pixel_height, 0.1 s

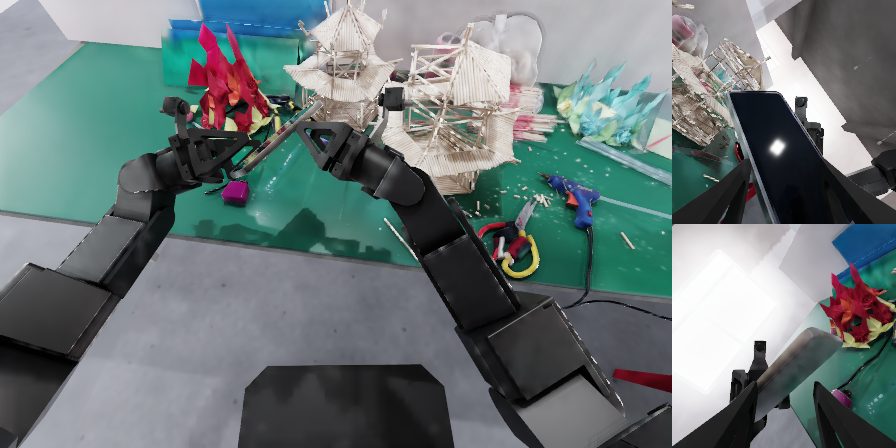R -37 315 340, -81 -5 59, 36 75 55, 43. L -135 332 335, 94 -25 23, -8 -82 -56, 53. Base. Camera 550, 0 87 50, 100 0 0

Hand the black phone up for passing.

R322158173484506474457 L247133239507502497483 B500500501
